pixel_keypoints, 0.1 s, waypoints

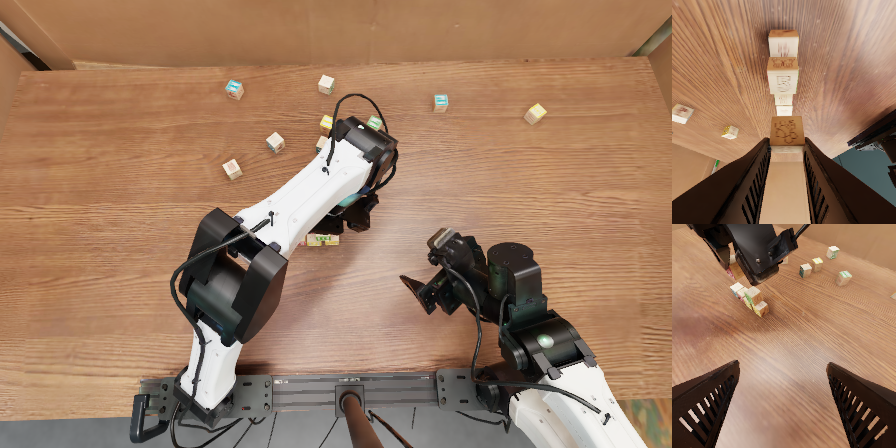R 159 69 682, -52 -32 79, 73 -64 22, 94. L -56 -4 710, -45 33 83, 4 94 -34, 29. Camera 790, 0 -32 -95

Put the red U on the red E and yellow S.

R643602499565590499610525501 L499465523468512520468484513
